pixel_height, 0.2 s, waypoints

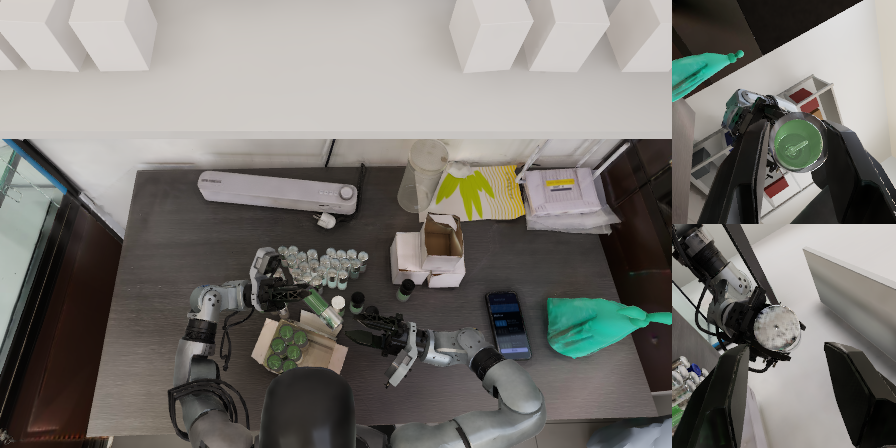R 41 801 164, -95 -23 19, 29 -85 44, 41. L -43 791 224, 92 -39 -6, -37 -83 -41, 29. Camera 1038, 1 91 42, 100 -1 0

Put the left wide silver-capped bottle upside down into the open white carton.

R360324231482504491501 L310299239520507510471
